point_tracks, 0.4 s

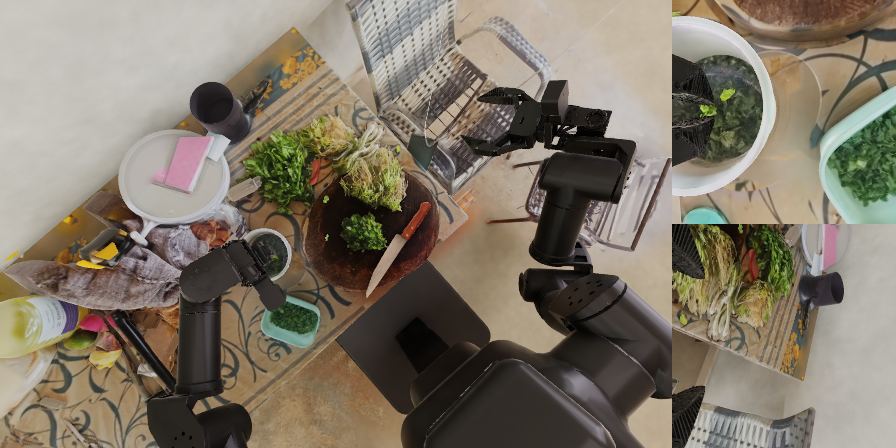R 295 -249 768, -75 -31 58, 43 -90 8, 95. L -203 96 942, 0 6 100, -82 57 -4, 12. Camera 1027, 0 -6 -100
0: (516.7, 124.4, 0.698)
1: (452.0, 139.2, 0.763)
2: (471.5, 96.5, 0.772)
10: (255.2, 259.3, 0.822)
11: (260.8, 260.3, 0.942)
12: (269.9, 254.0, 0.943)

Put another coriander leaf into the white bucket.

10: (256.2, 259.4, 0.827)
11: (258.4, 262.9, 0.946)
12: (274.3, 251.9, 0.948)
